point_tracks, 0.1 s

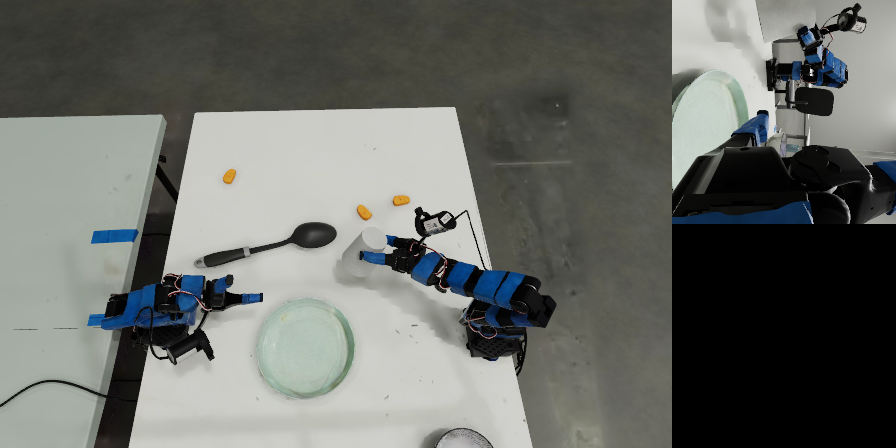R 85 40 793, -77 -37 53, 64 -44 63, 57. L -148 132 720, 98 3 20, 20 -44 -88, 104. Camera 844, -1 -47 -88
0: (430.6, 268.6, 0.729)
1: (366.8, 252.7, 0.769)
2: (388.4, 234.8, 0.817)
10: (187.5, 295.4, 0.696)
11: (256.5, 285.1, 0.666)
12: (255.4, 304.0, 0.775)

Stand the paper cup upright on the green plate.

0: (424.9, 272.4, 0.726)
1: (360.5, 256.3, 0.758)
2: (379.6, 241.2, 0.811)
10: (196.1, 301.6, 0.702)
11: (264.8, 292.3, 0.676)
12: (262.7, 309.0, 0.777)
